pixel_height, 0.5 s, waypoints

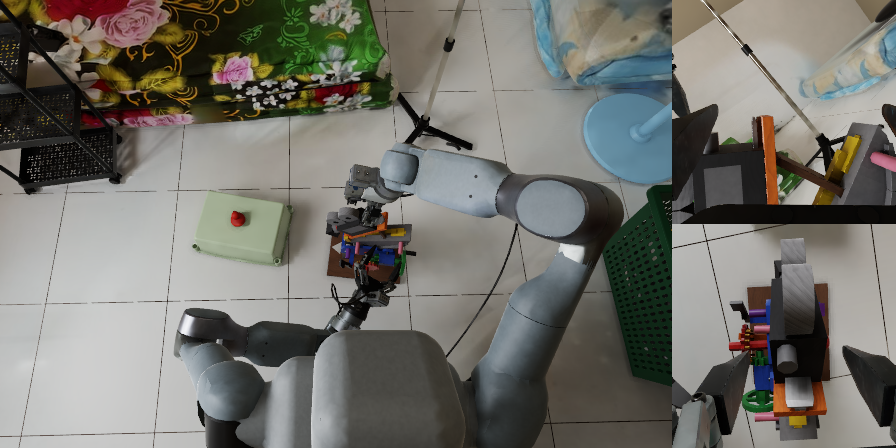R 76 1114 412, -21 98 3, 11 -1 99, 65. L 146 1170 314, 50 -23 83, 73 63 -27, 101. Camera 1515, 0 95 32, 100 0 0

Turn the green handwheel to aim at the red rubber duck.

R374213402498502509485 L382252350509510507496
